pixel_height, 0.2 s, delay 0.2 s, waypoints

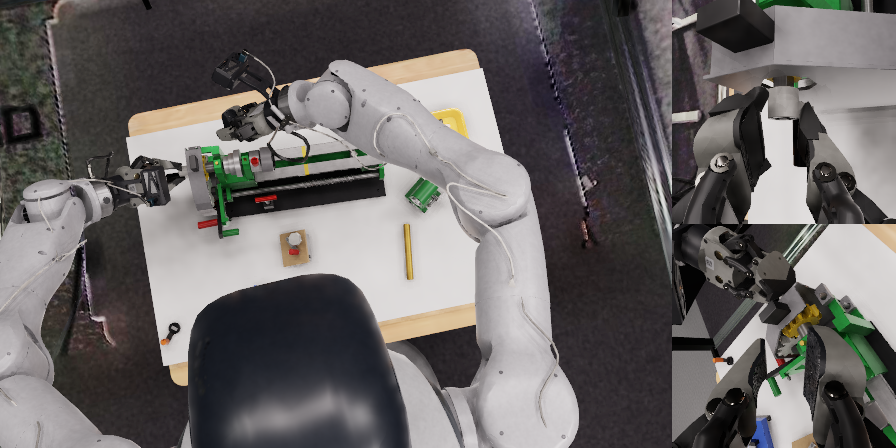R -197 1130 339, -84 54 -8, 33 61 72, 24. L -309 1238 286, 74 53 42, 14 48 -87, 17. Camera 1361, 0 99 15, 100 0 0

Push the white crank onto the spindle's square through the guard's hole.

R225130231500500500501 L180173122500500500483
